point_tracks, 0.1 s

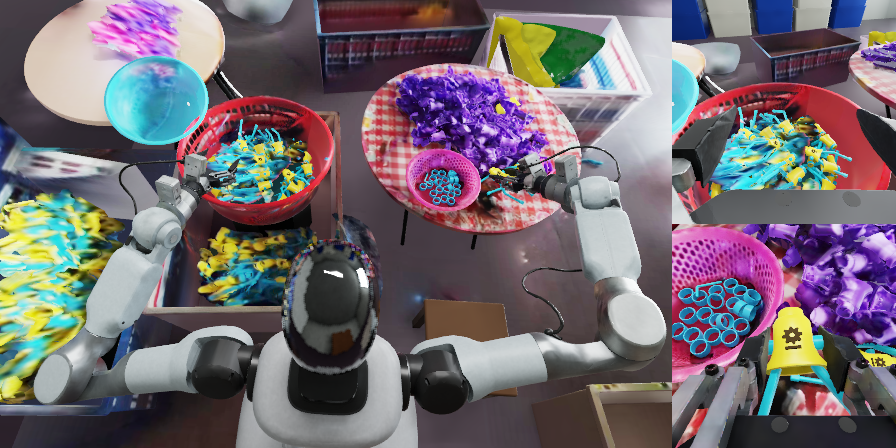R 493 -155 1155, -43 -30 85, 85 -46 26, 39. L -310 -192 1038, 31 -69 66, 95 30 -12, 92. Camera 1044, 2 -47 -88
0: (531.0, 181.4, 1.053)
1: (489.8, 177.5, 1.148)
2: (504.1, 169.3, 1.163)
10: (199.6, 181.0, 0.959)
11: (242.0, 160.0, 1.031)
12: (204.9, 148.6, 1.045)

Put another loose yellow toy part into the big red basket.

0: (530.5, 181.2, 1.052)
1: (494.1, 174.6, 1.152)
2: (498.9, 171.8, 1.157)
